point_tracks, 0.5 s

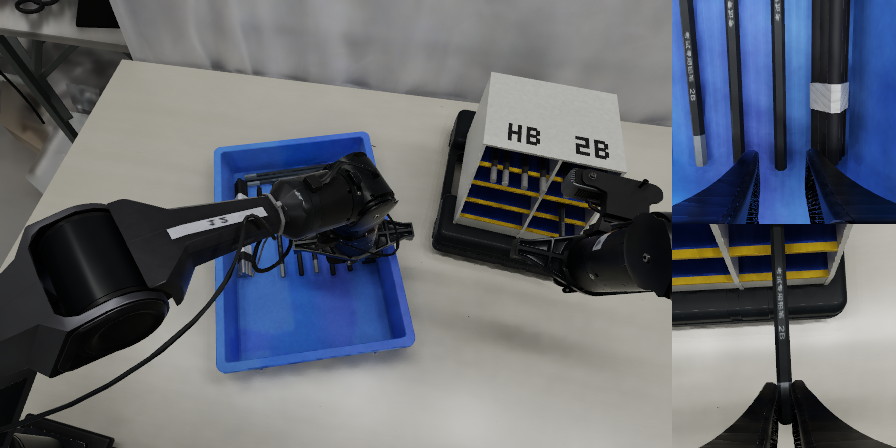R 280 54 548, 9 17 98, 96 23 -13, 7. L 22 44 675, -1 36 93, 99 -12 6, 25. Camera 654, 0 -49 -87
0: (616.9, 260.0, 0.430)
1: (554.5, 265.8, 0.550)
2: (577.2, 271.2, 0.547)
10: (354.9, 223.9, 0.563)
11: (365.4, 251.1, 0.676)
12: (335.8, 254.9, 0.673)

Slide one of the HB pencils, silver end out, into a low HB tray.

0: (613.0, 239.1, 0.448)
1: (556.2, 249.7, 0.567)
2: (572.6, 253.5, 0.565)
10: (354.9, 223.9, 0.563)
11: (365.7, 251.1, 0.676)
12: (335.5, 254.9, 0.673)
